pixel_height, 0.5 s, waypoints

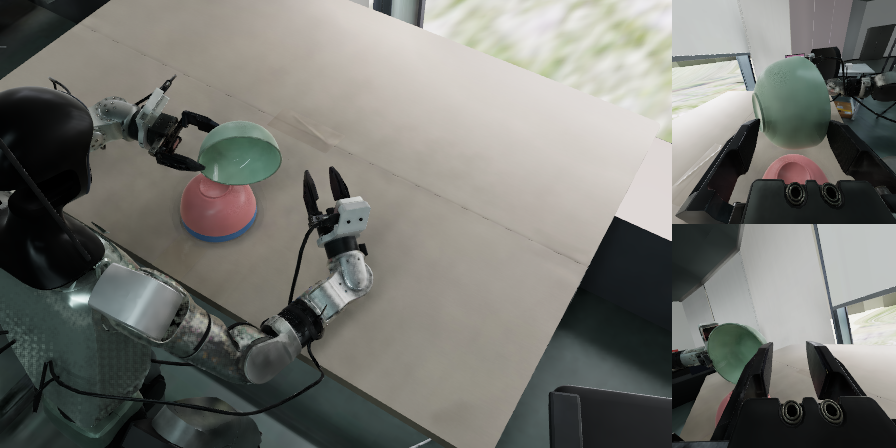R -27 845 734, -28 -38 88, 90 23 38, 35. L -205 847 795, 93 4 -36, -36 9 -93, 71. Camera 1022, 0 80 61, 100 0 0

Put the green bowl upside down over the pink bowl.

R340188177500502501501 L193150171549502502460
